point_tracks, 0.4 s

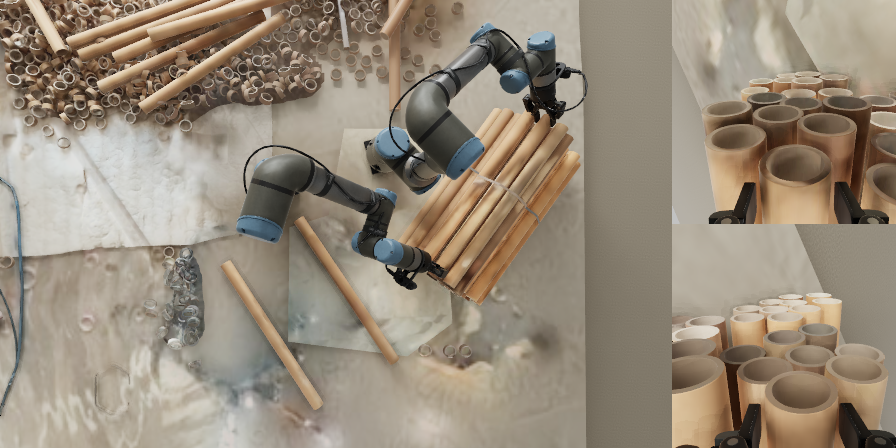R 730 -358 1410, 42 58 70, 59 41 -70, 54. L 355 153 1395, 66 25 71, -59 -41 70, 54. Camera 1624, 1 -2 -100
0: (543.0, 93.6, 1.326)
1: (535.3, 118.8, 1.435)
2: (555.4, 123.8, 1.384)
10: (421.0, 261.8, 1.311)
11: (430.8, 263.1, 1.421)
12: (447.2, 273.6, 1.370)

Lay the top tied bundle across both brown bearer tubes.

0: (542.6, 95.1, 1.330)
1: (535.1, 120.2, 1.440)
2: (555.0, 125.2, 1.388)
10: (421.7, 262.0, 1.315)
11: (431.5, 263.3, 1.425)
12: (447.8, 273.9, 1.373)
